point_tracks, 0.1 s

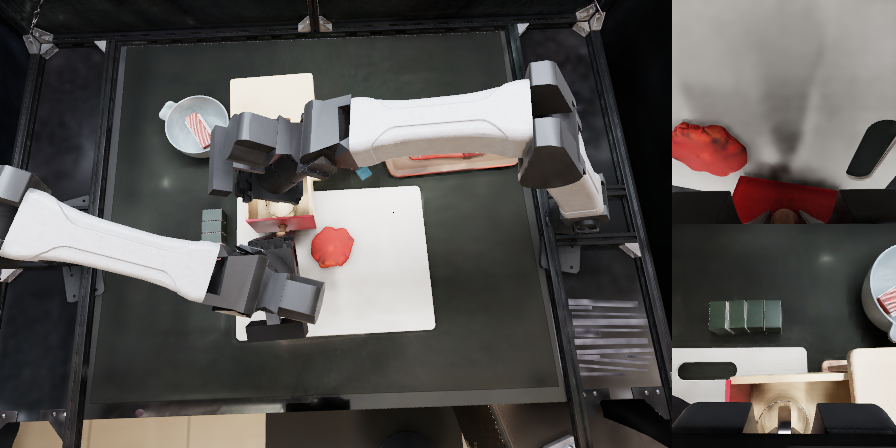R -101 -48 684, -52 22 82, -4 -97 24, 9. L -93 20 694, 14 -13 98, -98 13 16, 22. Camera 735, -1 -24 -97
0: (310.2, 173.8, 0.586)
1: (277.8, 204.7, 0.681)
2: (277.7, 188.5, 0.688)
10: (260.9, 248.3, 0.576)
11: (272.1, 236.8, 0.697)
12: (294.6, 233.9, 0.690)

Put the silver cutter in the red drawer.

0: (311.3, 172.2, 0.584)
1: (278.7, 200.6, 0.680)
2: (278.7, 189.7, 0.685)
10: (260.9, 248.4, 0.576)
11: (277.9, 236.0, 0.695)
12: (288.8, 234.7, 0.692)
